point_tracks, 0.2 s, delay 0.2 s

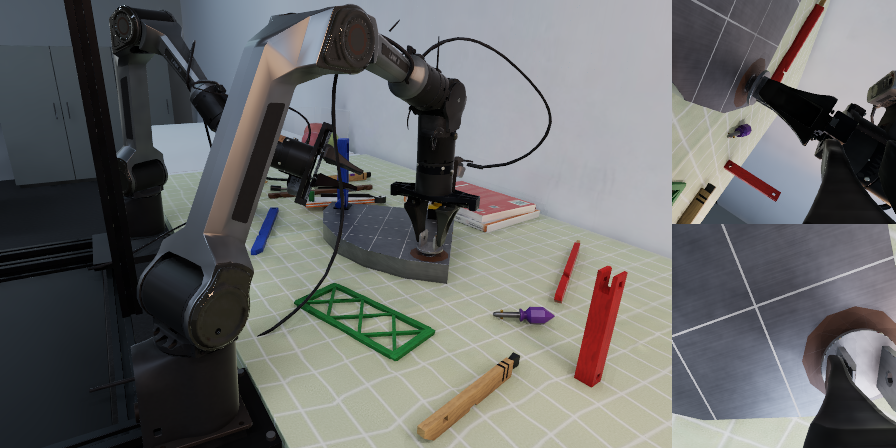R 157 19 740, 3 92 39, 82 20 -54, 29. L 29 -77 763, 94 34 0, 34 -94 3, 23. Camera 337, 0 -94 -34
0: (435.1, 164.9, 0.693)
1: (417.6, 232.5, 0.753)
2: (445.1, 238.8, 0.727)
10: (286.9, 154.7, 0.763)
11: (357.4, 167.0, 0.764)
12: (348.8, 190.5, 0.763)

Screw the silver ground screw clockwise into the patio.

0: (434.9, 167.3, 0.692)
1: (427.5, 231.9, 0.761)
2: (433.2, 243.7, 0.719)
10: (287.0, 154.5, 0.763)
11: (357.4, 166.8, 0.764)
12: (348.8, 190.3, 0.763)
